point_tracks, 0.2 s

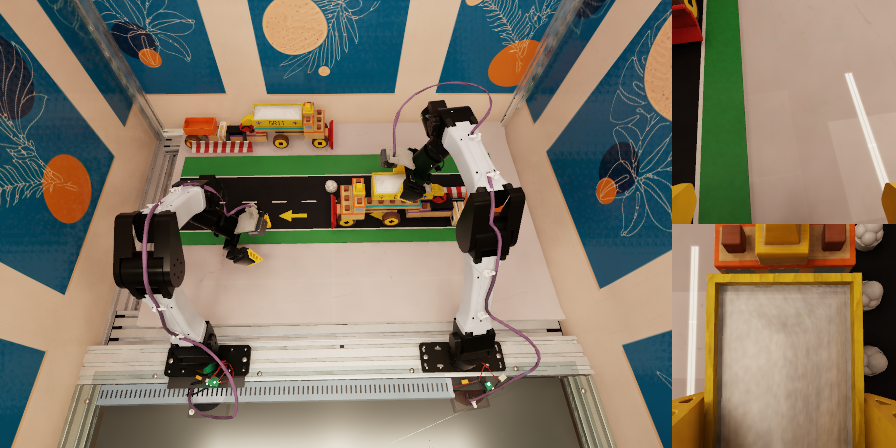R 164 -105 969, -49 47 73, -2 -85 52, 72. L -193 46 973, 74 41 53, -12 86 -49, 92. Camera 943, 0 -50 -87
0: (430.0, 156.4, 0.880)
1: (400.8, 198.2, 0.945)
2: (396.8, 170.3, 0.993)
10: (221.3, 222.7, 0.909)
11: (257.9, 260.9, 0.945)
12: (267.3, 223.2, 1.001)

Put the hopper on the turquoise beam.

0: (427.8, 157.2, 0.880)
1: (397.7, 192.2, 0.955)
2: (395.5, 176.7, 0.981)
10: (221.3, 222.8, 0.909)
11: (257.9, 261.1, 0.945)
12: (267.3, 223.0, 1.001)
